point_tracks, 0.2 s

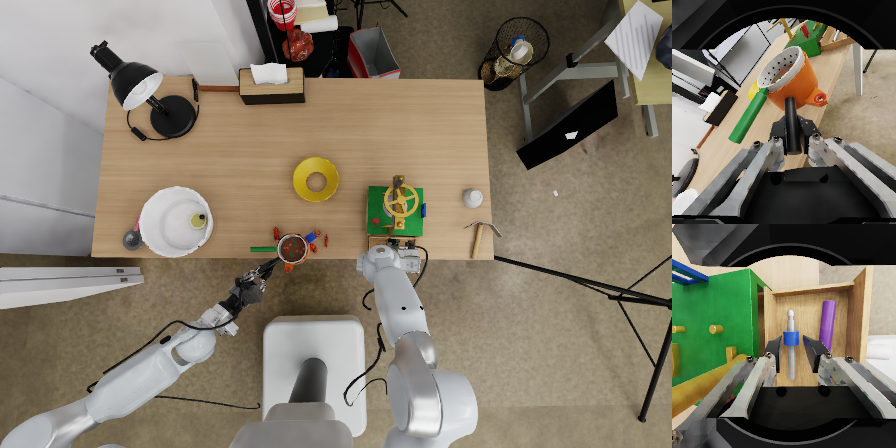R 201 80 1094, 30 -10 95, -4 99 12, 32. L -201 125 1010, 56 -64 53, 49 77 41, 17. Camera 1127, 0 -13 -99
0: (391.1, 254.7, 0.980)
1: (396.6, 240.3, 1.091)
2: (395.6, 255.6, 1.097)
10: (243.5, 293.7, 0.946)
11: (274.4, 268.8, 1.017)
12: (267.5, 260.2, 1.002)

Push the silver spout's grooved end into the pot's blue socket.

0: (391.4, 253.8, 0.987)
1: (396.6, 244.2, 1.100)
2: (396.2, 250.1, 1.102)
10: (243.4, 293.6, 0.946)
11: (272.8, 266.8, 1.014)
12: (269.1, 262.1, 1.005)
